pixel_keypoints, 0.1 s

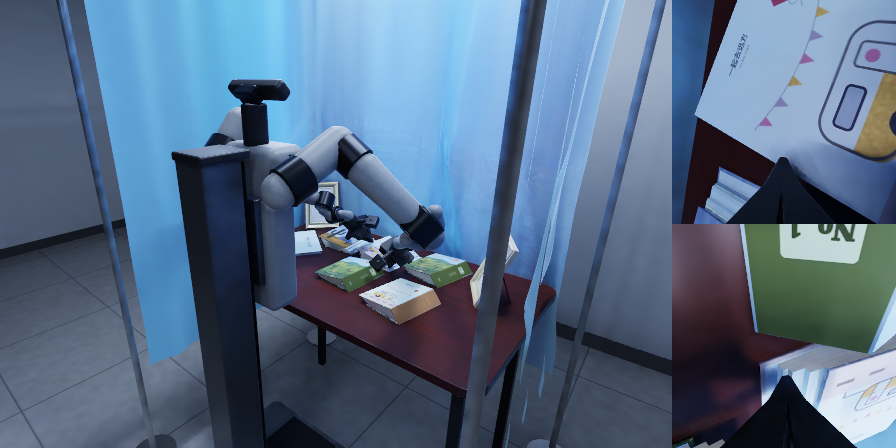R 187 143 1384, -14 62 77, -61 -67 42, 0. L 131 64 1522, 66 63 42, -40 76 -51, 0. Camera 626, 0 -94 -34

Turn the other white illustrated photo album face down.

R563534498556567498552561498 L514498496534532495535526495
